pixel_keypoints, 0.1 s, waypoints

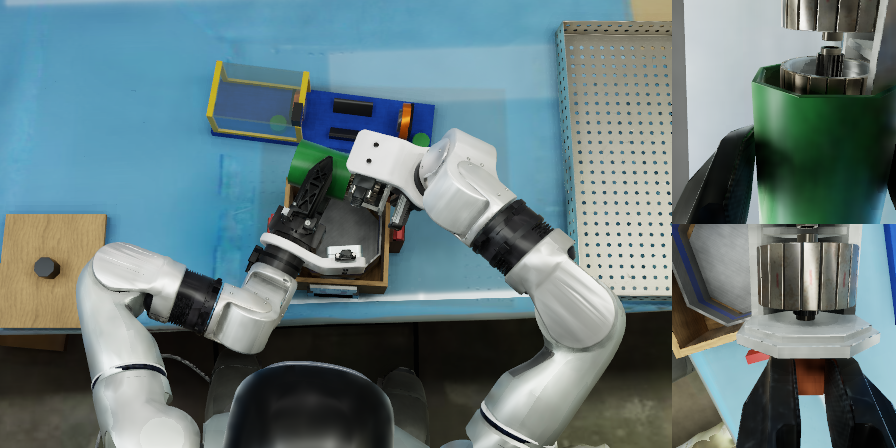R 76 -30 836, -25 15 95, 35 -91 24, 12. L -8 -59 838, 43 -88 22, -3 23 97, 52. Camera 955, 0 -24 -97

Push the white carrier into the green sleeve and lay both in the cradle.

R591425502550470503556447500 L462567500506445493507422505
